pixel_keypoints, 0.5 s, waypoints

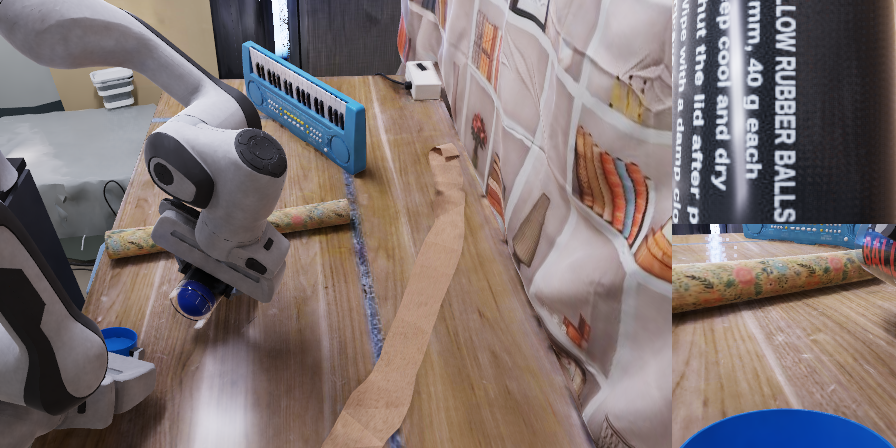R -332 184 836, 24 -19 95, 96 18 -21, 68. L -197 85 875, -38 61 69, 87 49 5, 66. Camera 707, 0 -76 -64

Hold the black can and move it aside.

R226745507259680505306698507 L395515502398602502353565502
